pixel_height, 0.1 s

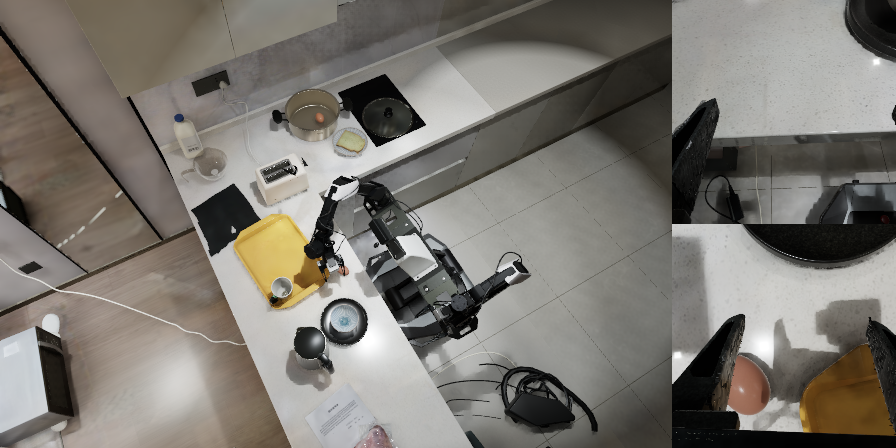R -7 1770 695, 25 76 -60, -94 6 -32, 72. L 339 1726 461, -81 41 -41, -44 2 90, 100. Camera 1865, 0 88 47, 100 0 0

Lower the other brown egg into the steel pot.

R334272090499483502501 L424329139500500500501
